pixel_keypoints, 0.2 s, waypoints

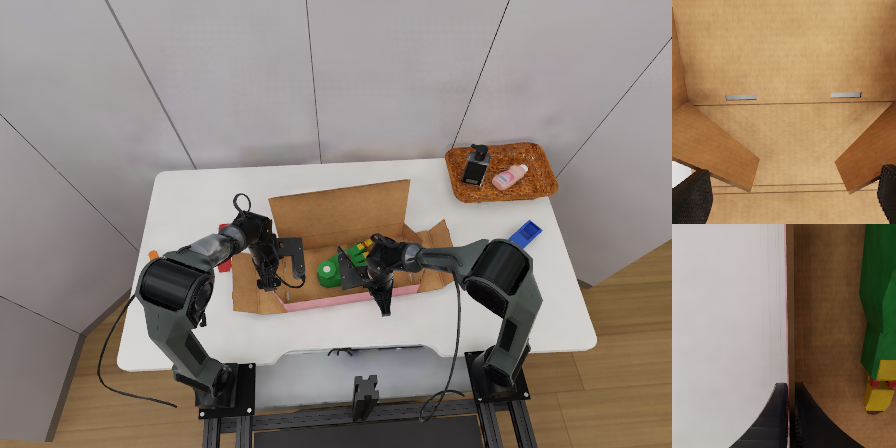R 104 170 1034, 3 47 88, -14 -87 47, 2. L -164 116 1044, 3 50 87, 15 86 -49, 91. Camera 1051, -2 -48 -88

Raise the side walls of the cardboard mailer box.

R543577504541608505539599502 L428541502438603501434544502
